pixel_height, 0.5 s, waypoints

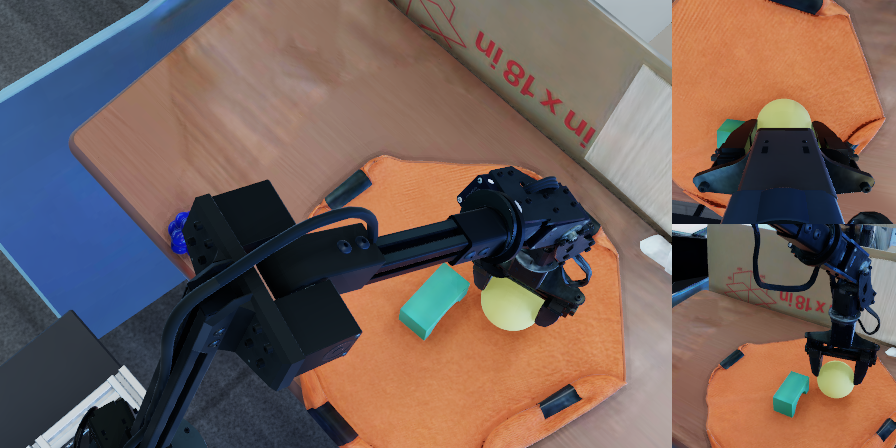R 155 787 280, 0 100 0, 83 0 -55, 53. Camera 835, 0 92 40, 100 0 0

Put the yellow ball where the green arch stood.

R508238111501497498489
